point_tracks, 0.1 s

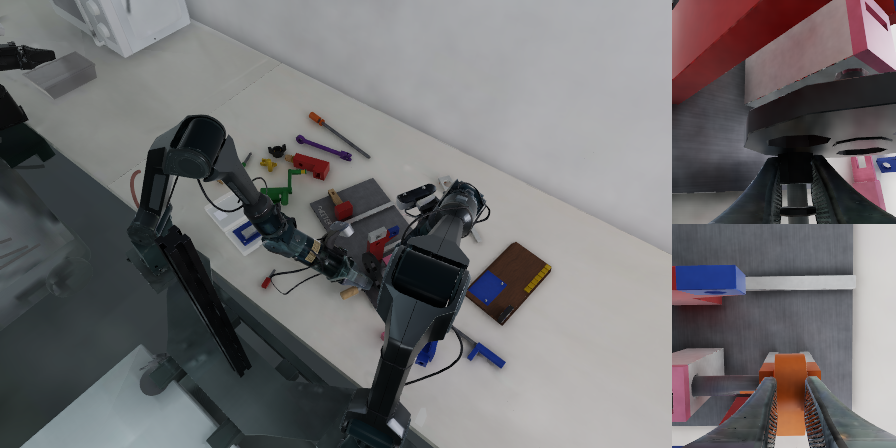R 185 45 961, -14 37 92, 88 -37 28, 16. L 62 127 978, 81 48 33, 34 9 -94, 18. Camera 907, 0 -58 -81
0: (441.1, 224.0, 0.851)
1: (414.5, 248.0, 0.956)
2: (428.4, 241.5, 0.966)
10: (319.2, 256.8, 0.937)
11: (367.4, 283.5, 0.960)
12: (360.6, 279.9, 0.995)

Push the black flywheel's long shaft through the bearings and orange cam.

0: (441.1, 224.1, 0.851)
1: (417.7, 246.6, 0.958)
2: (425.4, 243.0, 0.963)
10: (319.8, 256.0, 0.938)
11: (366.5, 281.5, 0.969)
12: (362.9, 279.7, 0.987)
